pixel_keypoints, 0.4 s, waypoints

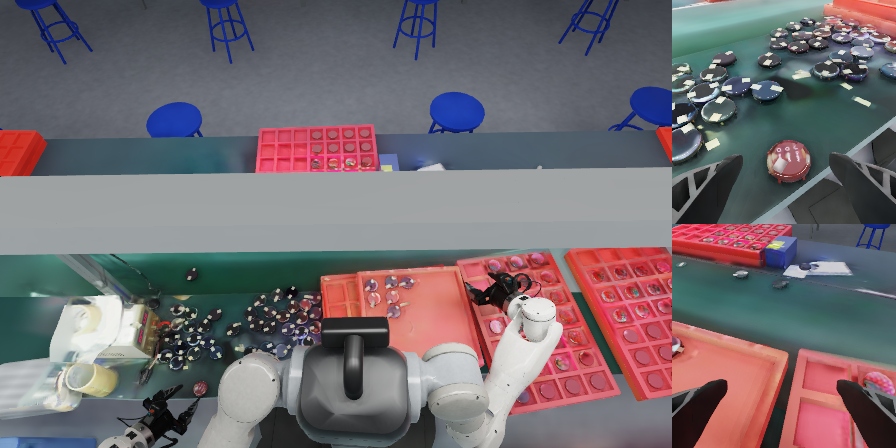R 442 178 1268, -31 -30 90, 92 -33 21, 82. L -438 506 1210, 44 -29 85, 85 44 -29, 65. Camera 1340, -2 -53 -85

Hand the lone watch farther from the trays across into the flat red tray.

L330793533371762532351741529
